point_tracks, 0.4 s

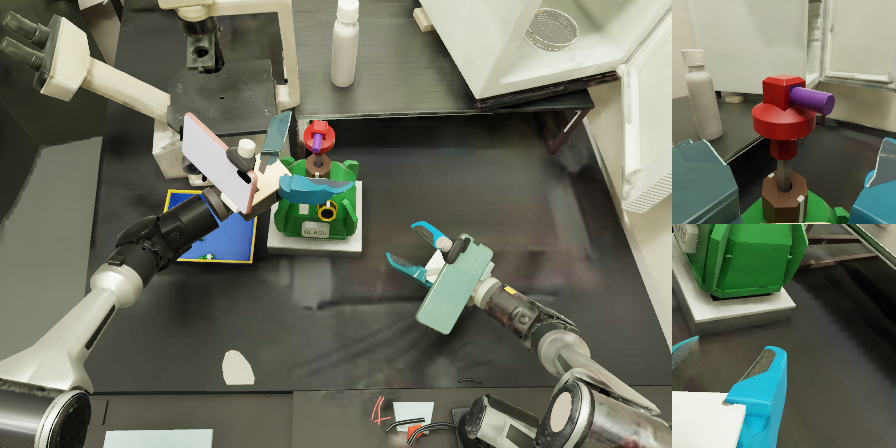R 132 37 854, -59 -47 66, 59 -80 -4, 56. L -25 -124 717, 78 -54 31, 62 72 -31, 19. Camera 846, 5 -45 -89
0: (454.9, 278.6, 0.775)
1: (394.2, 260.1, 0.856)
2: (418.5, 227.6, 0.853)
10: (256.1, 184.2, 0.679)
11: (327.4, 153.7, 0.711)
12: (312.5, 137.2, 0.723)

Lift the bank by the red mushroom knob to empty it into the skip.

0: (454.9, 278.6, 0.775)
1: (394.0, 260.2, 0.856)
2: (418.6, 227.4, 0.853)
10: (256.1, 189.4, 0.694)
11: (324.5, 158.2, 0.728)
12: (312.5, 145.0, 0.738)
